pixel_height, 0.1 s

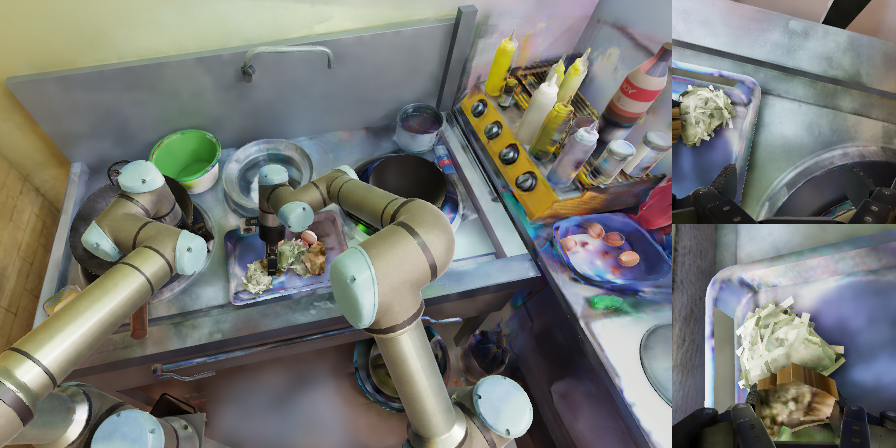R -217 1050 569, -14 93 -33, -16 31 94, 55. L -400 892 516, 0 100 0, -91 0 -41, 88. Camera 1085, -2 83 56, 100 2 0

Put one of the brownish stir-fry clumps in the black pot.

R271266036500500500494 L190255193500500500499
